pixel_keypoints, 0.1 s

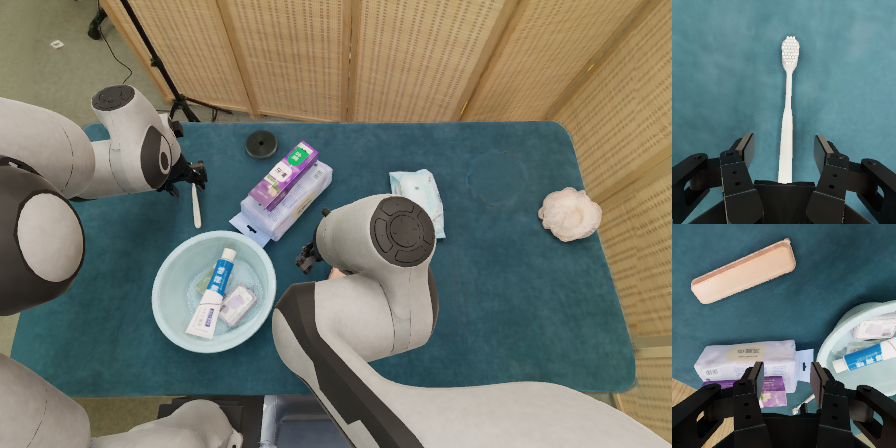R -33 33 661, -30 8 95, -70 66 -27, 42. L -370 -88 904, 0 37 93, 97 -22 9, 54. Camera 854, 0 -37 -93

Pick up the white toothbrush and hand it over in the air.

R502523500493511499471542501 L332408494369442495336452494
